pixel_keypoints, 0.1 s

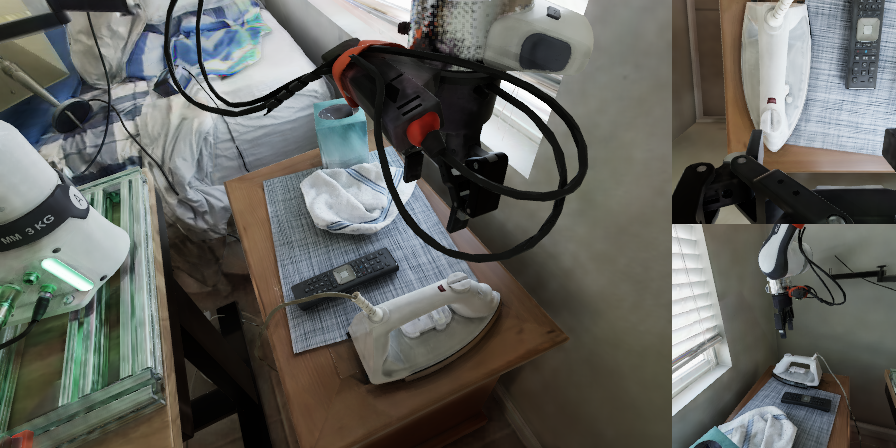R 110 -24 416, 5 69 72, -38 -65 65, 87. Camera 557, -14 -66 -74

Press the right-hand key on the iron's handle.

R618327501628519497574429504
